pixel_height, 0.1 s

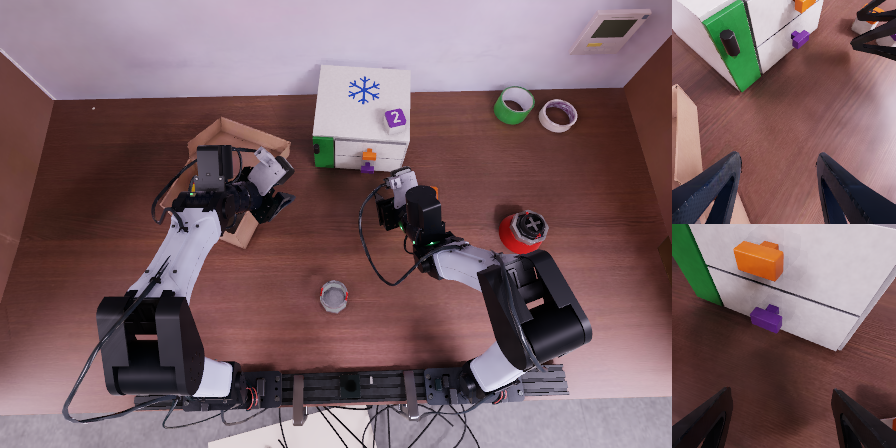R 126 821 395, -29 53 80, 94 -1 35, 64. L -114 748 366, 59 67 45, 62 -1 -79, 49. Camera 894, 0 93 36, 100 0 0

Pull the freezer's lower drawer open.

R385188075501519501501 L298196150505510496499
